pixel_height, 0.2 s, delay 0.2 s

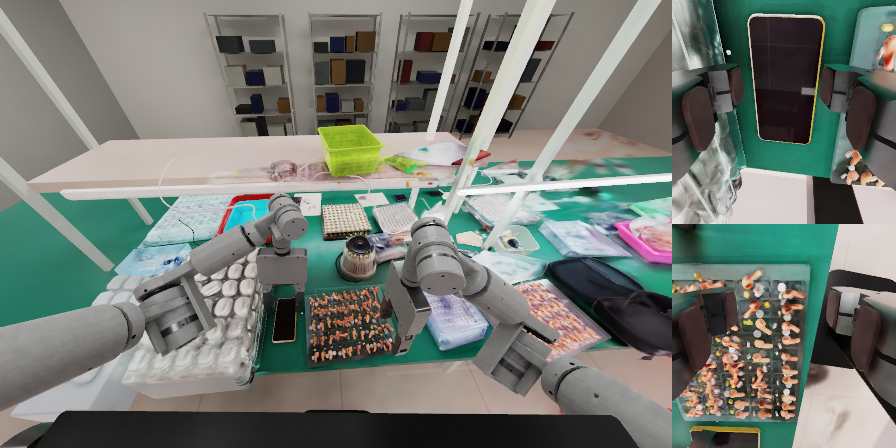R 177 731 307, 0 100 0, 13 0 -99, 101. L -196 780 415, -12 99 -13, 99 12 6, 92. Base. Camera 818, 0 65 76, 100 0 0

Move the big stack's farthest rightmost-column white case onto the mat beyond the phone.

R391332086 L283299105500532496509 B500500500
